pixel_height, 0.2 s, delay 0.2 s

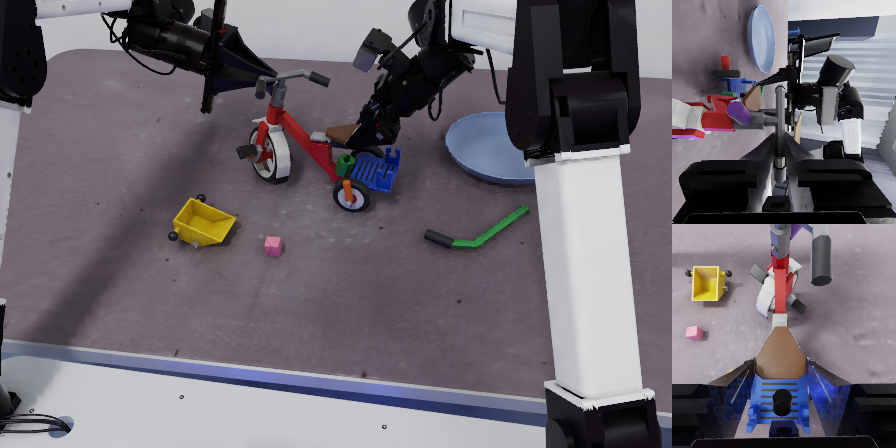R 26 448 702, -65 74 15, 27 4 96, 50. L -98 366 720, 94 27 -20, 27 -96 -4, 10. Camera 550, -1 66 75, 100 1 0

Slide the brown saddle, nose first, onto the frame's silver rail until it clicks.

R355133101499500500486 L267077184500500500490
